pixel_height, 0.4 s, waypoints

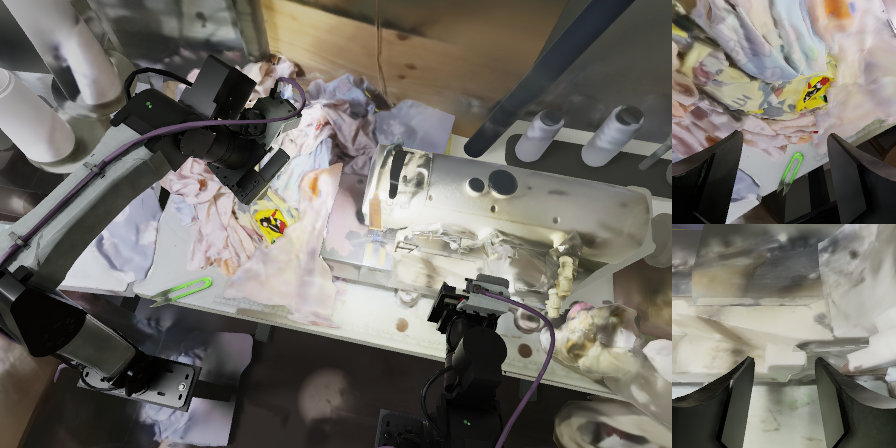R 218 756 207, 20 28 94, 98 1 -21, 50. L -146 653 374, 32 89 33, 64 5 -77, 70. Camera 867, 0 91 40, 100 0 0

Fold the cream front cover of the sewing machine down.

R460290111500500500501 L261159229504491505501
